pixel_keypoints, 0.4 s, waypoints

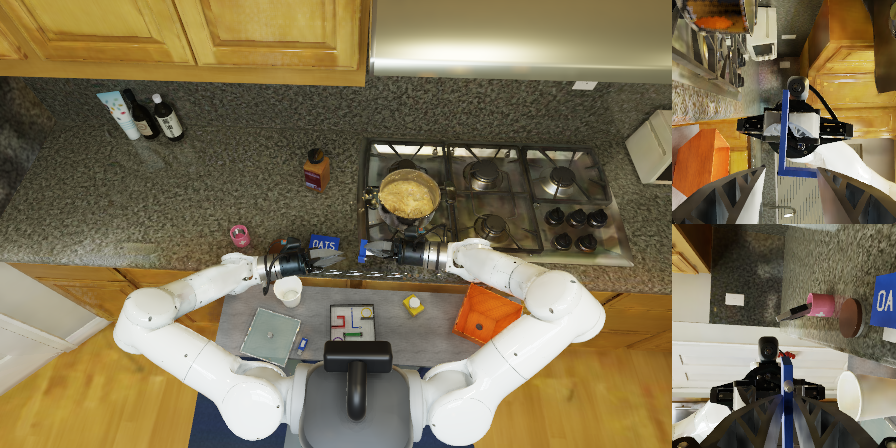R 92 68 1113, -96 -10 25, 18 45 87, 4. L 14 89 1103, 98 -18 1, -8 -47 -88, 29. Camera 1172, -1 -51 -86

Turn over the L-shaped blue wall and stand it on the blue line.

R570543501528532502529535496 L464558500504541497506553503
